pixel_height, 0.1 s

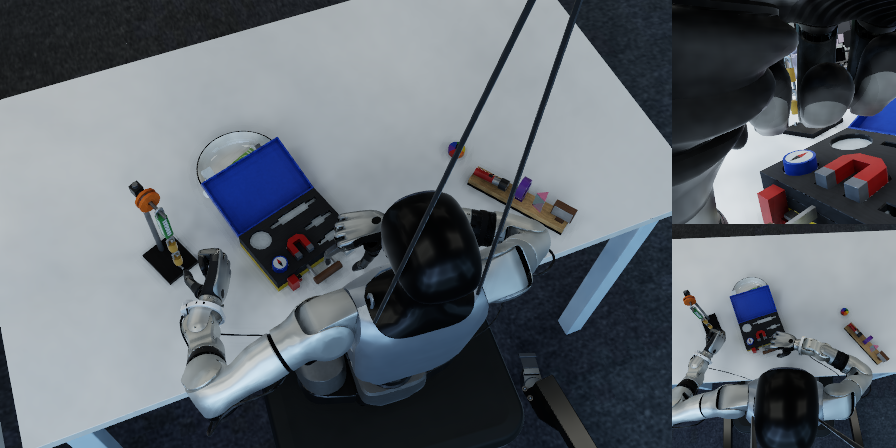R 14 1210 632, -31 74 -60, -94 -33 7, 41, tips -38 68 132, -37 123 130, -32 75 77, -47 78 73, -57 80 60. L -256 1223 637, -67 50 56, 63 -3 78, 36, tips 12 72 133, 10 122 131, 14 82 77, 29 84 75, 42 84 66. Camera 1305, 0 86 51, 100 0 0

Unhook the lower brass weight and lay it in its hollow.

R343263095500500500504t500500500i500499500 L189266074497500502499
